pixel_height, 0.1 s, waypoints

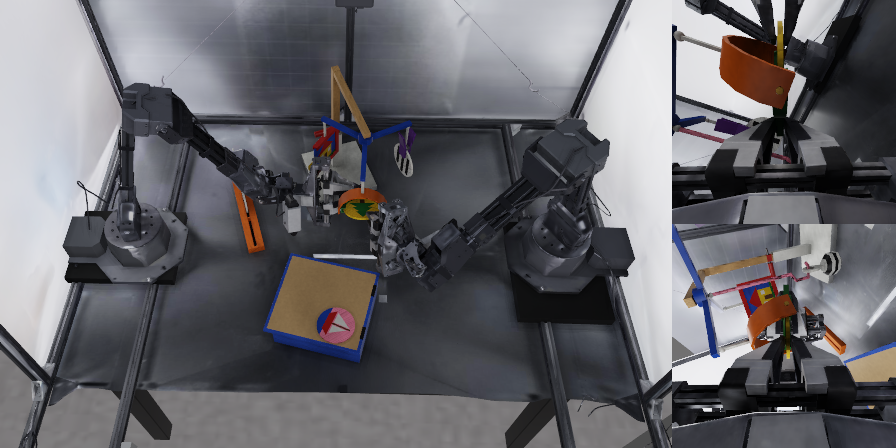R 73 991 704, -41 34 85, 1 93 -36, 6. L 55 1024 790, 100 -3 -6, 0 93 -37, 7. Camera 1206, 0 82 57, 100 0 0

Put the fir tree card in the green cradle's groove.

R372218215499501501512 L361194183500500500493
